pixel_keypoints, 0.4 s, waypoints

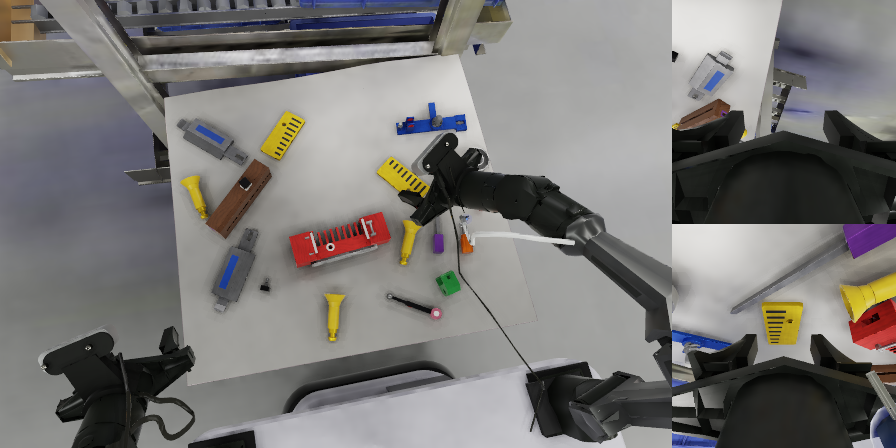R 146 -73 757, -47 -17 86, -66 72 -22, 58. L -264 170 579, -22 -28 93, -92 38 -10, 74. Camera 750, 1 -27 -96

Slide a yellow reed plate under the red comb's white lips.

R628453529595418526566466526 L284779498271709498341665498
